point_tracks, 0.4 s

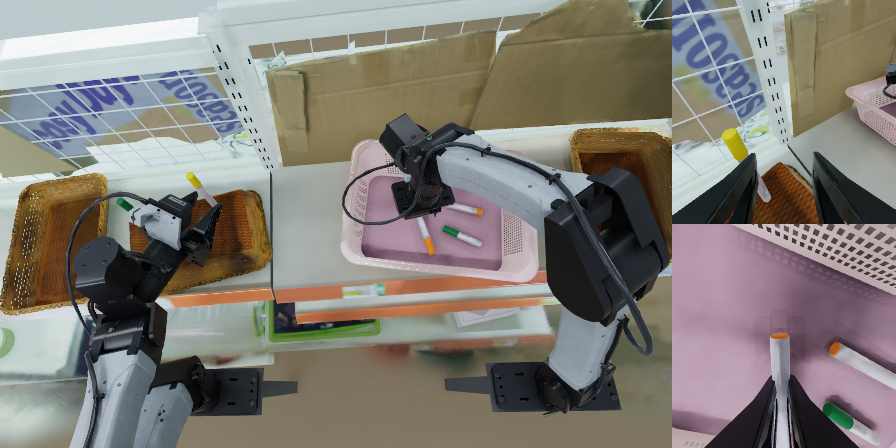R 165 -30 783, 8 29 95, 97 -24 -1, 11. L -221 -32 646, 40 -77 50, 91 41 -9, 43. Camera 760, -7 -38 -92
0: (425.4, 186.4, 0.669)
1: (409.9, 211.1, 0.783)
2: (424.9, 207.4, 0.783)
10: (158.6, 263.5, 0.586)
11: (220.4, 212.3, 0.643)
12: (187.1, 196.9, 0.649)

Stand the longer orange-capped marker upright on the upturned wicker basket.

0: (434.8, 162.3, 0.618)
1: (409.8, 193.1, 0.730)
2: (420.1, 192.8, 0.731)
10: (185.0, 258.7, 0.590)
11: (254.5, 216.0, 0.630)
12: (224.2, 190.4, 0.629)
